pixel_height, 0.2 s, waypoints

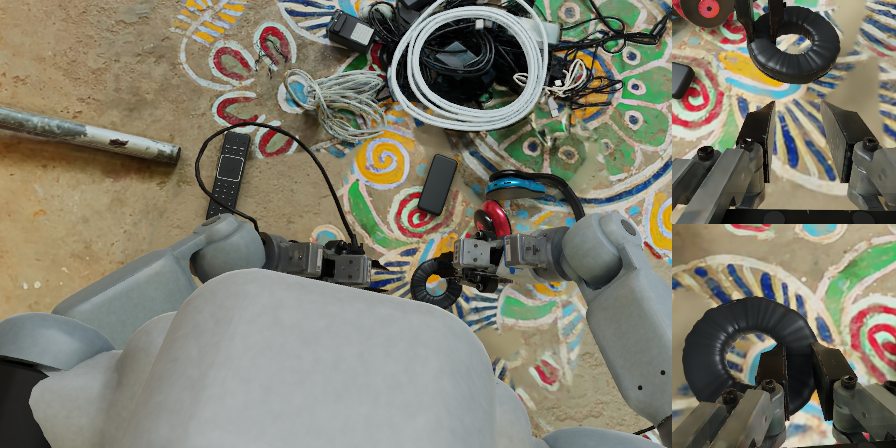R 156 1308 151, -64 77 1, 3 0 100, 16. L 71 1268 127, 72 70 -4, -6 1 -100, 29. Camera 1373, 0 99 17, 100 0 0

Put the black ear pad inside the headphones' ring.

R437268066500501500494 L383280105500501501499
